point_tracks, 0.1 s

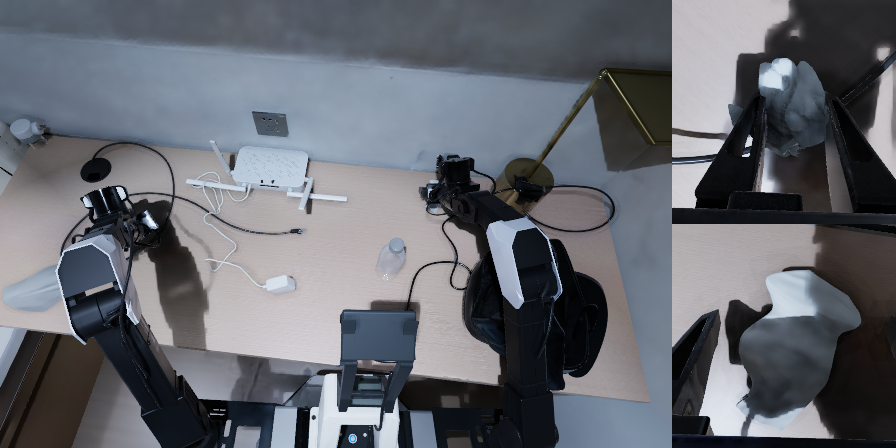R 283 -96 1023, -1 -25 97, 100 0 1, 92. L -495 12 925, -31 -4 95, 82 -51 25, 29. Camera 902, 1 -44 -90
0: (452.8, 196.9, 0.907)
1: (418.6, 189.3, 1.022)
2: (459.3, 189.1, 1.024)
10: (126.5, 231.7, 0.811)
11: (146.6, 223.8, 0.931)
12: (127.9, 233.8, 0.919)

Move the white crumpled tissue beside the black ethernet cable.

0: (450.5, 200.7, 0.921)
1: (417.1, 193.3, 1.037)
2: (457.5, 193.1, 1.038)
10: (150.4, 220.6, 0.813)
11: (171.4, 212.4, 0.932)
12: (154.7, 218.8, 0.926)
